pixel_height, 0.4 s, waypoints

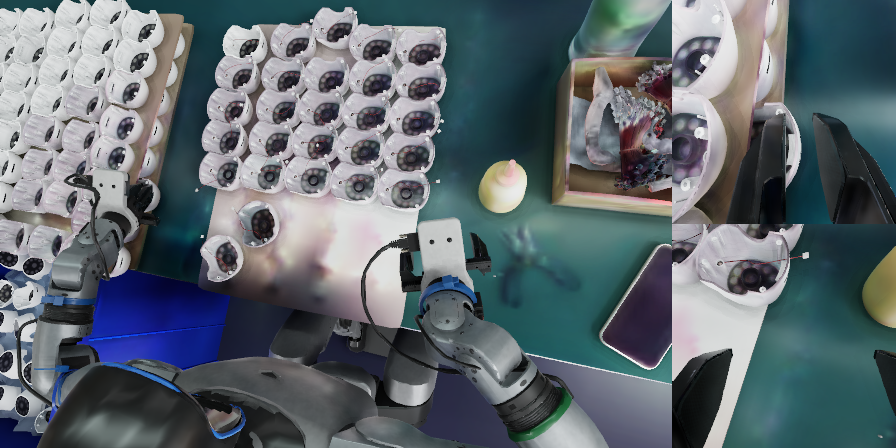R -18 629 81, -6 73 69, 100 0 8, 81. L -538 643 200, -9 67 74, 96 26 -11, 15. Camera 709, -26 95 17, 96 27 0

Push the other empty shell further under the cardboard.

R441242080500500500501 L153191058504481510499
